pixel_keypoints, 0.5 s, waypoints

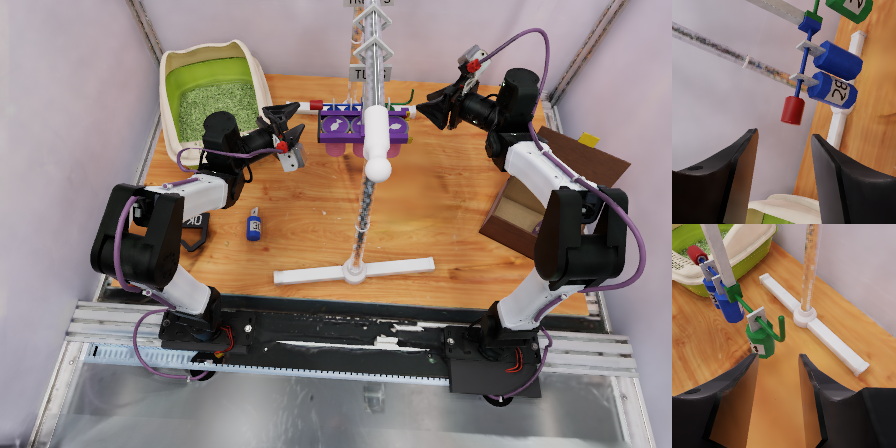R 196 -265 887, -76 -52 39, 64 -69 34, 31. L -82 -229 886, 84 -48 27, 24 75 61, 44. Camera 921, 1 -46 -89

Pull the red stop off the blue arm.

R640352500585326501596308499 L427388538468355547466328536
